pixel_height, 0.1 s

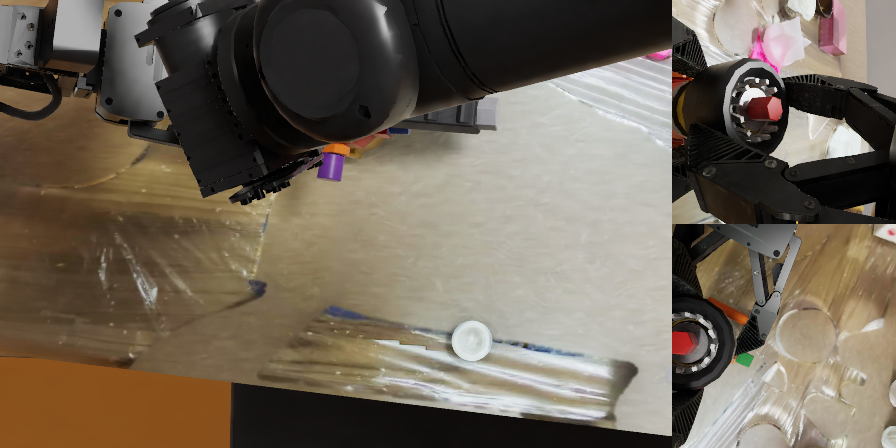R -212 750 171, -11 96 26, 94 1 34, 75. L -211 793 168, 86 51 -8, -10 1 -99, 57. Camera 901, -25 96 9, 97 25 0

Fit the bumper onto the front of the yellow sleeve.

R309079151500484500459 L327094108500500500459
